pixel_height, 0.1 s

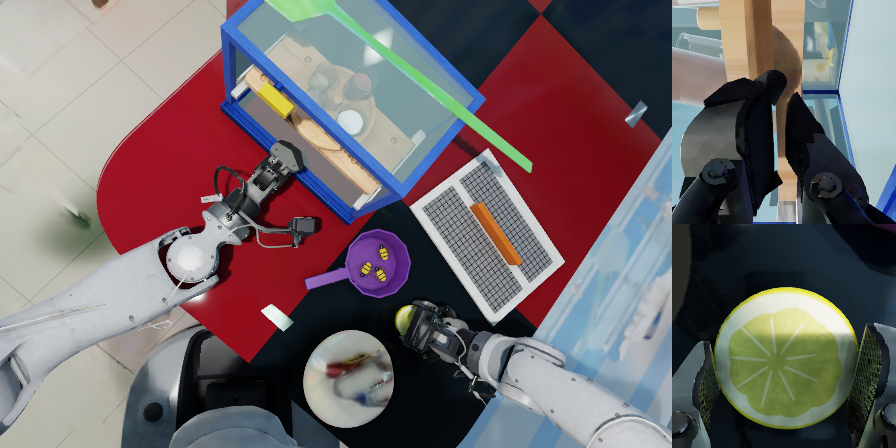R 339 807 -105, -49 84 25, 45 0 89, 63. L 87 724 204, 65 0 76, 0 100 0, 0. Camera 846, 22 97 11, 97 -22 0

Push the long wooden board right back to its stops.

R404342064501508506485 L281173117486497496500
